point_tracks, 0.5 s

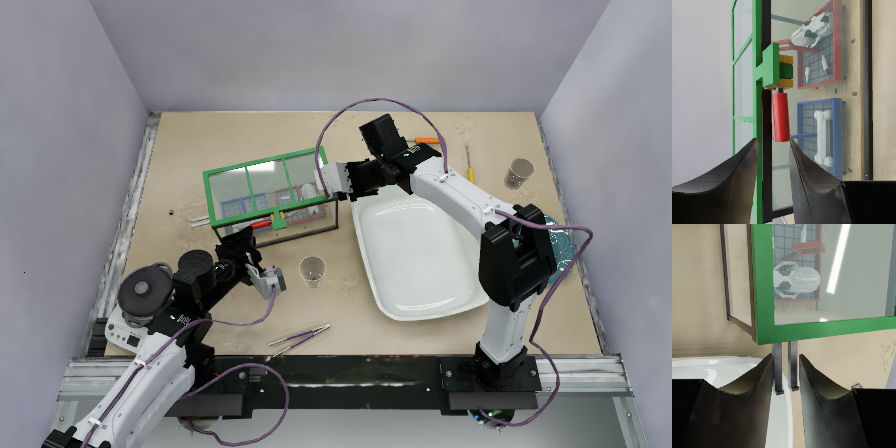R 19 -82 977, -68 18 71, -23 -97 3, 20. L -179 24 915, 56 -57 61, 11 77 62, 25. Camera 976, 0 -47 -88
0: (384.9, 173.7, 0.892)
1: (346.4, 196.5, 0.977)
2: (342.2, 179.3, 0.978)
10: (209.8, 271.6, 0.842)
11: (253.8, 243.4, 0.929)
12: (248.9, 227.4, 0.901)

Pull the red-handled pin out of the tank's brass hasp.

0: (384.9, 173.7, 0.892)
1: (345.3, 192.2, 0.977)
2: (343.2, 183.6, 0.977)
10: (210.7, 272.4, 0.846)
11: (254.2, 244.4, 0.933)
12: (249.2, 228.2, 0.905)
